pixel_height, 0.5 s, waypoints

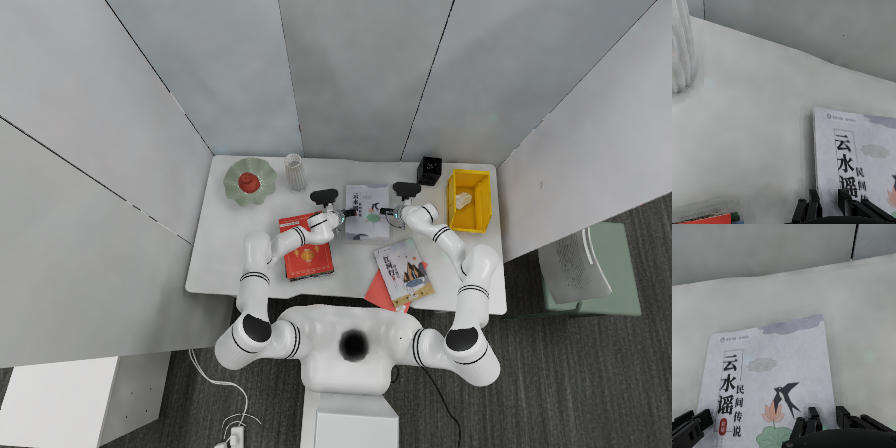R 204 1260 454, -19 91 37, 98 20 0, 21. L 48 1270 456, 29 85 45, 94 -33 2, 19. Camera 1310, 0 95 30, 100 0 0

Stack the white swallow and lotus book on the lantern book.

R383210056501498504498 L352211049501502495498
